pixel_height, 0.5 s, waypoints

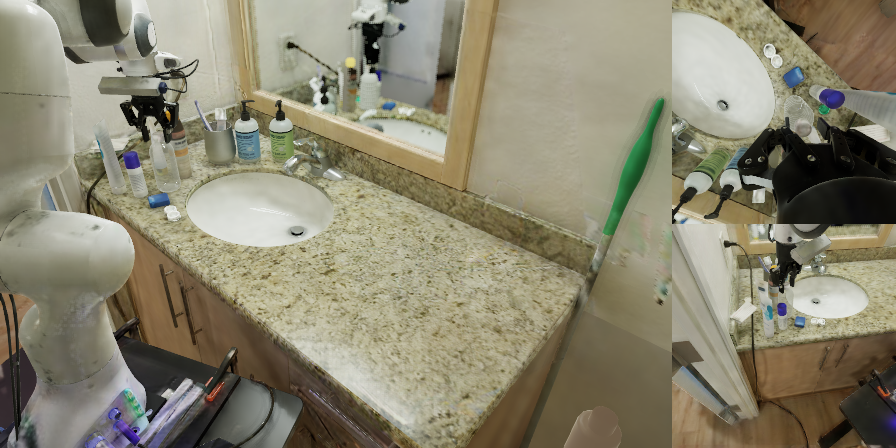R -457 502 1132, 0 100 0, -99 0 11, 54. Camera 650, 0 56 83, 100 0 0

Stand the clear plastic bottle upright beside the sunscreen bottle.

R154123190500500500501
